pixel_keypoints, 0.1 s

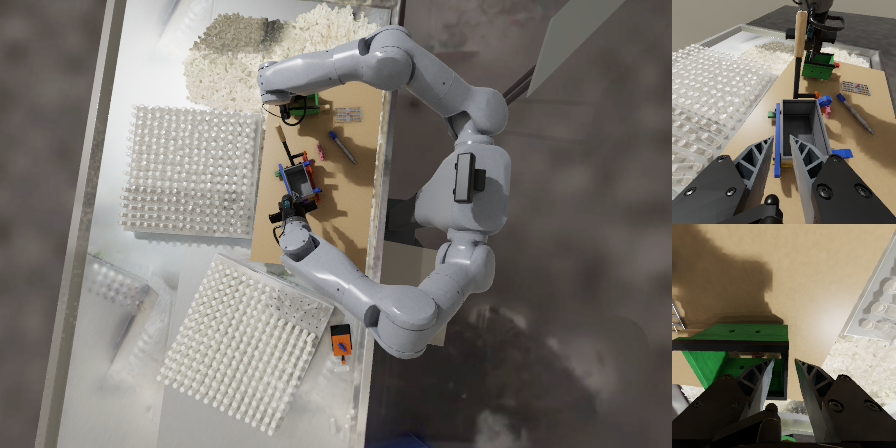R -164 -423 1065, -1 -20 98, -100 8 1, 25. L -142 -87 964, -22 -62 75, 95 -32 1, 19. Camera 1167, 0 -7 -100

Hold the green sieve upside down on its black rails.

R448307503458317503449319503 L460493500462454500448463500
